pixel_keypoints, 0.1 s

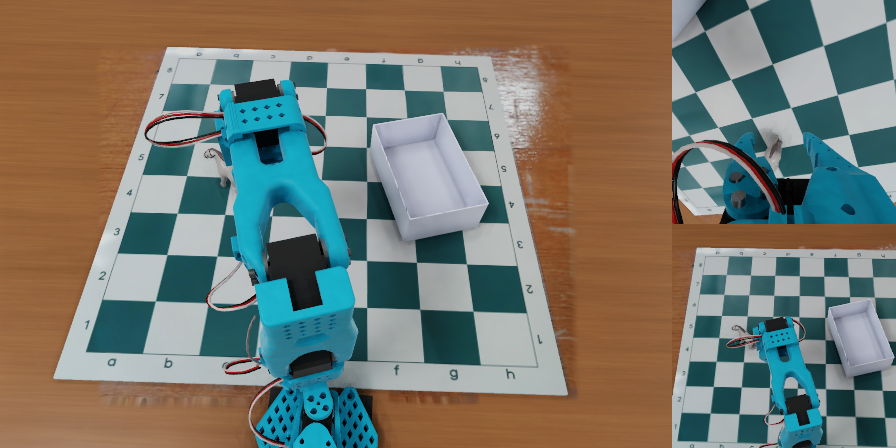R -64 -44 489, -7 34 94, -40 85 -34, 39. Camera 476, 2 -54 -84

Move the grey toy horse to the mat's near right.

R408317525432388517407448519
